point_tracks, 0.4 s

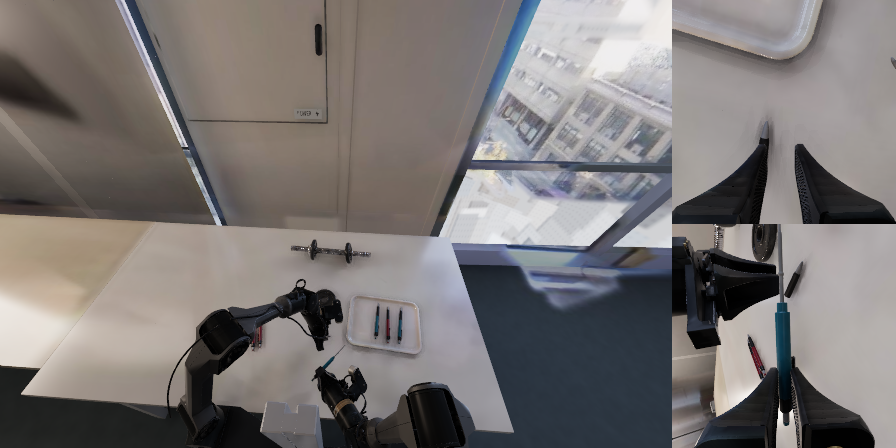R -44 449 782, -48 -19 86, 34 86 38, 9. L -41 380 894, 23 74 64, 12 63 -77, 21. Camera 952, 1 -71 -71
0: (340.8, 404.3, 0.679)
1: (319.5, 369.9, 0.777)
2: (323.0, 376.2, 0.788)
10: (314.4, 316.5, 0.818)
11: (324.7, 340.2, 0.878)
12: (323.7, 328.8, 0.910)

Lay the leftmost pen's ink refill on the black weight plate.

0: (340.8, 404.3, 0.679)
1: (320.0, 370.9, 0.779)
2: (322.4, 375.2, 0.786)
10: (312.0, 314.9, 0.776)
11: (329.3, 340.5, 0.826)
12: (324.6, 330.5, 0.860)
